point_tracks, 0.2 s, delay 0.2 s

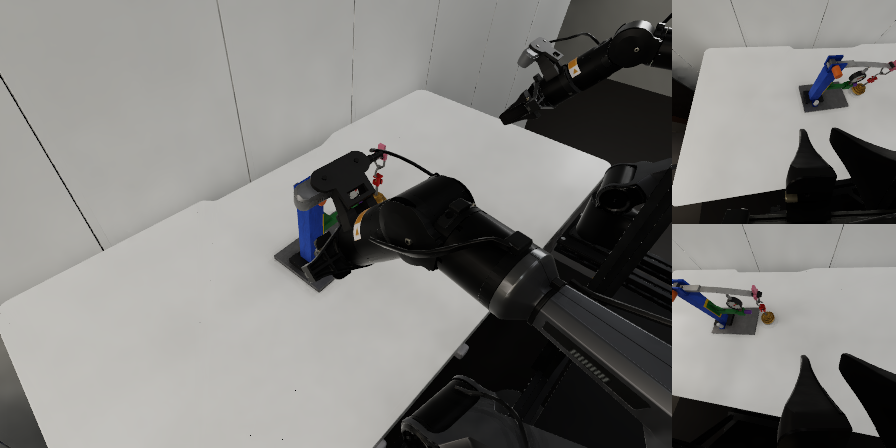R 348 -220 814, -56 31 77, 60 -48 64, 37. L -3 33 536, -40 19 90, 76 -47 44, 33. Camera 686, 0 -72 -69
0: (570.0, 79.0, 0.721)
1: (505.2, 118.7, 0.796)
2: (514.5, 109.8, 0.832)
10: (378.3, 233.7, 0.428)
11: (348.7, 239.2, 0.547)
12: (317.8, 259.4, 0.524)

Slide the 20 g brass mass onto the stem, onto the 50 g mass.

done
